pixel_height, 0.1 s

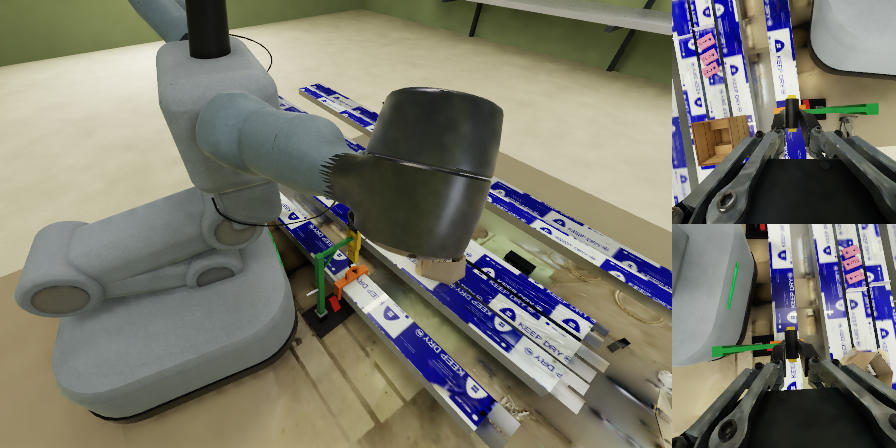R 50 598 586, -22 91 35, 80 -3 59, 18. L -352 597 1104, 24 92 -31, -86 5 -52, 18. Camera 973, 0 71 71, 100 0 0

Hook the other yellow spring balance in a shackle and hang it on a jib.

R354228372500500500482 L248135372500500500484
